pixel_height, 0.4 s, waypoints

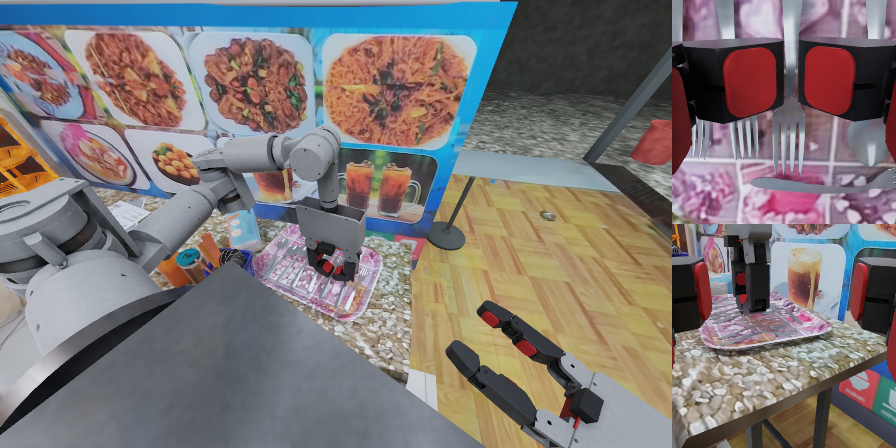R 286 488 199, -64 -1 77, 77 -1 64, 106. L -4 638 430, 4 100 -2, -88 4 47, 2. Base. Head 35 43. Camera 665, 0 68 73, 100 0 0

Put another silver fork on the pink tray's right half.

R473329178500500500500 L335276027500500500512 B500500500 E500500
